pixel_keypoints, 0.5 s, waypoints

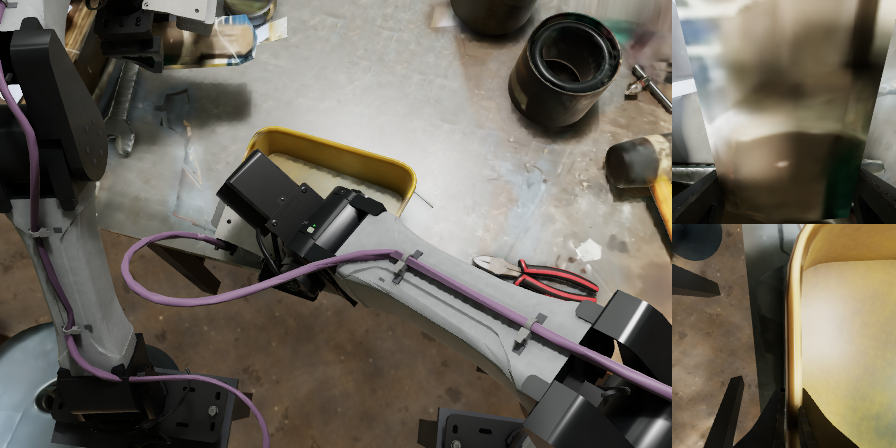R -53 29 726, -22 6 97, 33 -93 13, 5. L -225 -230 773, 12 32 94, -3 95 -32, 65. Camera 785, 0 -27 -96

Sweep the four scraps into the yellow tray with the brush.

R498616446468608454474583452 L353149485378263500383217480
